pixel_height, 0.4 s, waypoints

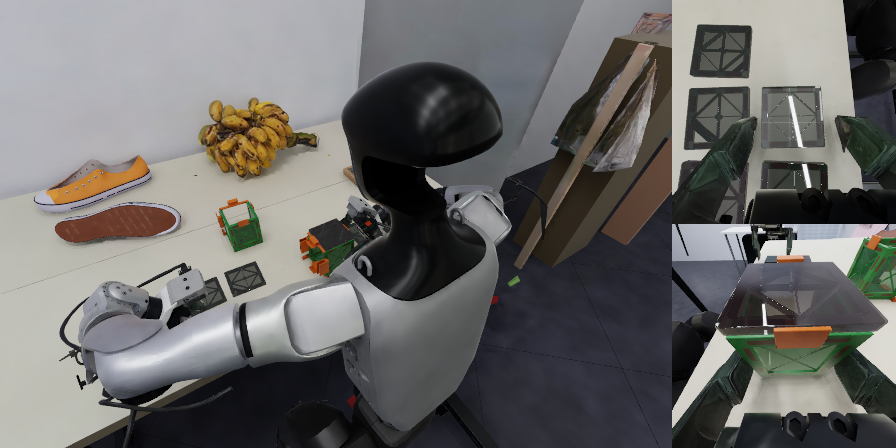R 9 535 533, -78 42 -47, -51 1 86, 73. L -238 543 335, 54 79 30, 51 -1 -86, 80. Camera 572, 0 66 75, 100 0 0

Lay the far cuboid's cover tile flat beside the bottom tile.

R340247035500502498487 L260271087501498498502
